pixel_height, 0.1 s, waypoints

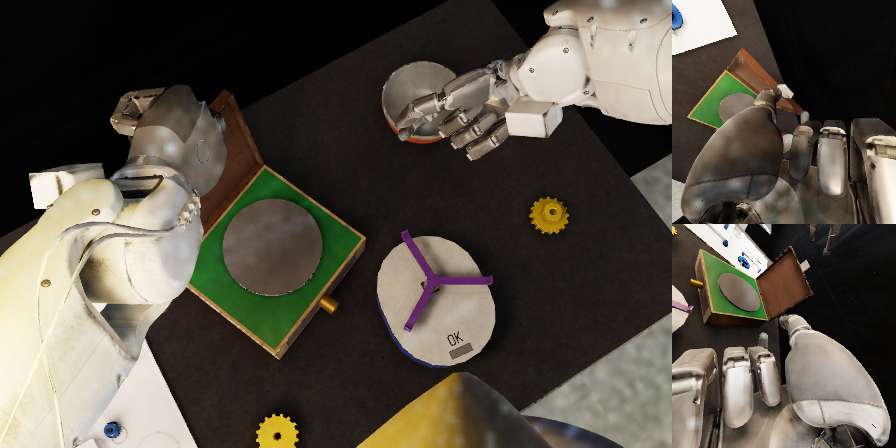R 84 753 356, -90 18 -41, -16 -98 -7, 33, tips -45 -73 196, -41 -115 199, -22 -78 99, -2 -81 93, 16 -87 81. L -179 637 289, -52 71 47, 56 -14 82, 50, tips -49 67 193, -47 130 199, -20 79 100, 0 81 94, 18 85 83. Camera 955, 0 95 30, 100 0 0

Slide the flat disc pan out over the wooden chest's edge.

R404130202501500500502t500500500i501501500m500500500l500500500 L158132342503499504502
